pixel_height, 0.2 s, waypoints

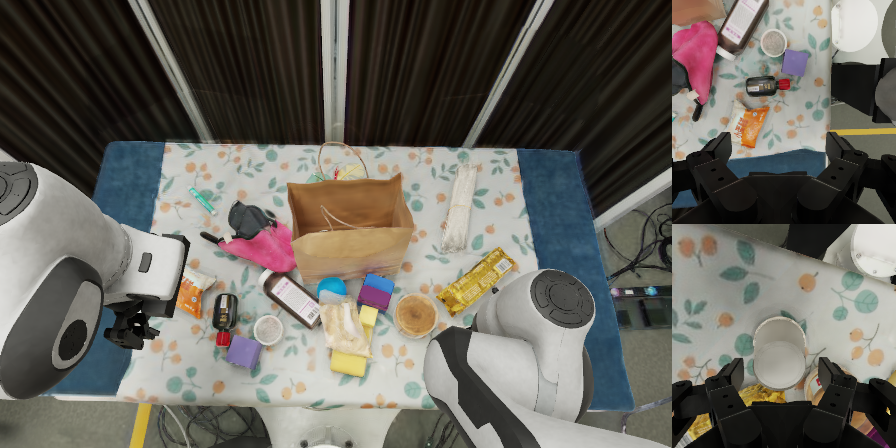R 242 791 100, 0 100 -1, -97 -1 -26, 67. L -264 597 130, -2 100 -2, -8 -2 -100, 85. Camera 898, -1 92 38, 100 2 0

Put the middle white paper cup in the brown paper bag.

R473339097501501501486
